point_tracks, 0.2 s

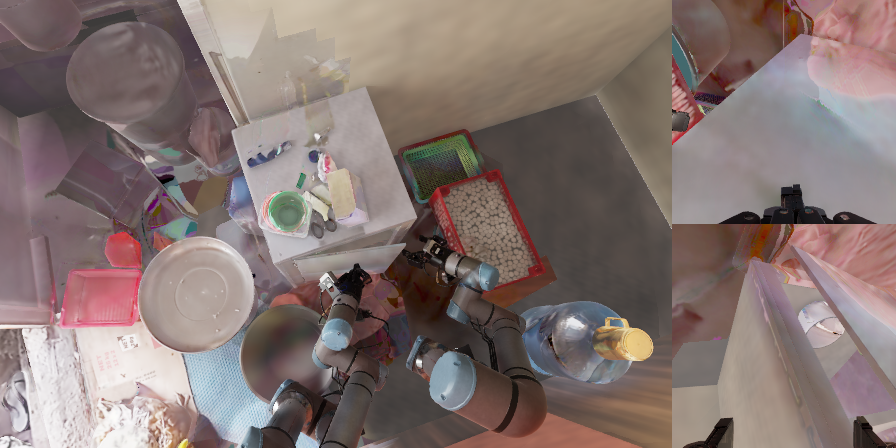R 264 72 1416, -63 -29 72, -74 50 -44, 87. L 68 145 1328, 22 -52 82, -88 25 39, 1. Camera 1705, 0 -26 -96
0: (438.6, 256.5, 1.329)
1: (420.8, 236.6, 1.440)
2: (400.7, 252.5, 1.392)
10: (349.8, 291.9, 1.229)
11: (353.8, 268.6, 1.332)
12: (359.5, 267.2, 1.323)

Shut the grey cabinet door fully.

0: (438.6, 256.5, 1.329)
1: (421.0, 236.6, 1.440)
2: (400.8, 252.5, 1.392)
10: (351.2, 289.4, 1.230)
11: (354.0, 266.3, 1.333)
12: (359.5, 264.7, 1.326)
